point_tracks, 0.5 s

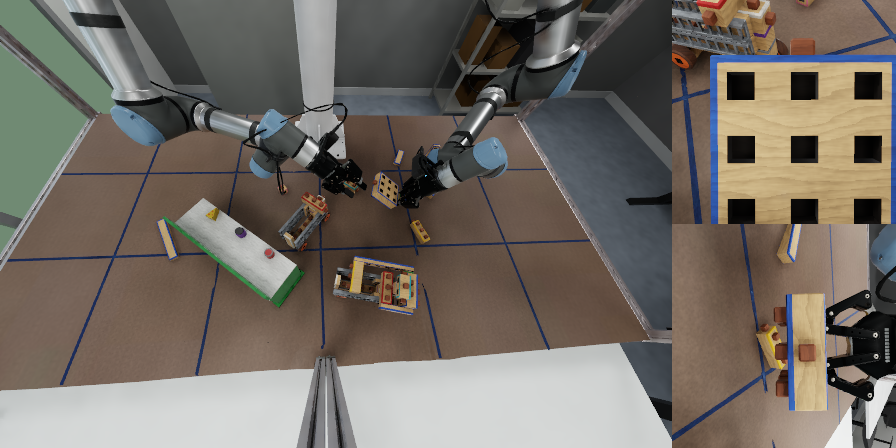R 68 -105 648, 77 48 42, 59 -28 -76, 58. L 223 -89 754, -57 30 76, 23 -83 50, 31. Camera 809, 5 -42 -91
0: (327.7, 168.3, 0.597)
1: (349.7, 195.5, 0.677)
2: (366.2, 185.5, 0.619)
10: (426.0, 185.4, 0.662)
11: (397.0, 194.6, 0.767)
12: (395.9, 205.4, 0.741)

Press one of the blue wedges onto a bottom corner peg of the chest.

10: (423.4, 184.0, 0.659)
11: (394.2, 196.4, 0.756)
12: (393.6, 200.7, 0.746)
